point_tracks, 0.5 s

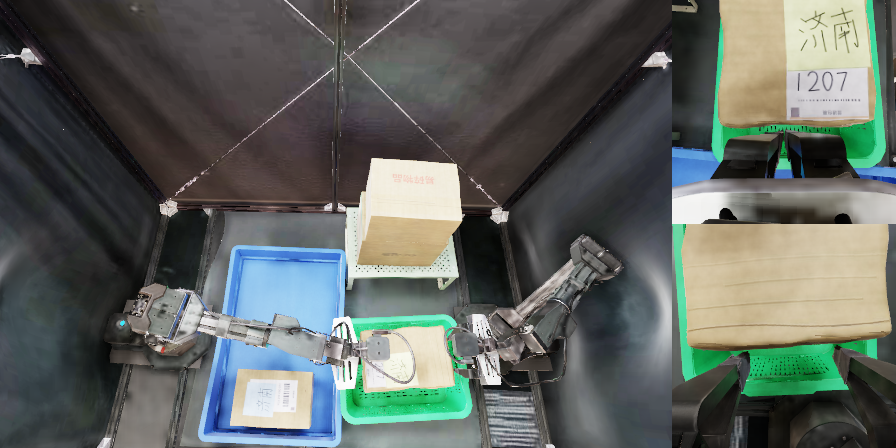R 292 321 879, -50 41 76, -5 -89 45, 64. L 53 323 877, 44 37 82, 5 90 -43, 0. Camera 1139, 2 -44 -90
0: (494.8, 346.6, 0.788)
1: (457.5, 372.3, 0.860)
2: (450.7, 336.3, 0.899)
10: (336.2, 351.3, 0.779)
11: (357.8, 359.5, 0.873)
12: (357.2, 350.9, 0.882)

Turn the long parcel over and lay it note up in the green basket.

0: (486.9, 353.4, 0.841)
1: (452.7, 376.4, 0.916)
2: (446.4, 342.3, 0.952)
10: (344.1, 353.9, 0.825)
11: (364.4, 360.4, 0.919)
12: (363.7, 352.2, 0.927)
